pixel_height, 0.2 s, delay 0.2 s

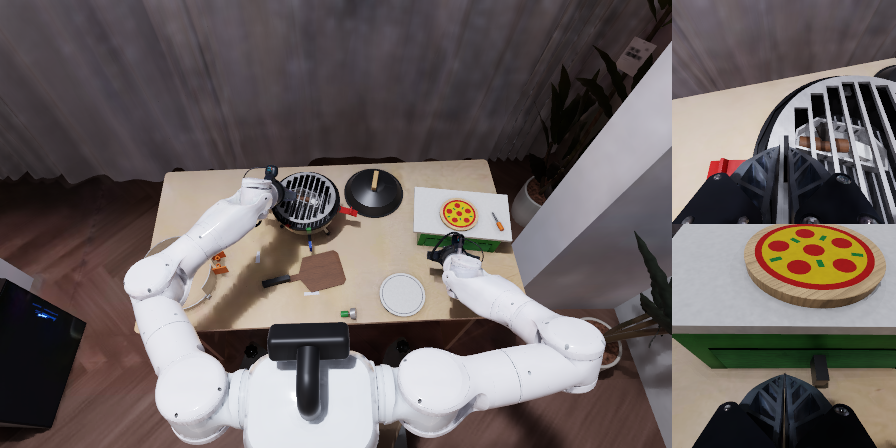R 342 1162 571, 8 72 69, 99 0 -11, 0. L -184 1071 735, 12 77 63, 98 0 -18, 4. Camera 1224, -1 87 50, 100 1 0

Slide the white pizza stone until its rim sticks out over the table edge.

R432259058476494500540 L280194144500500500496
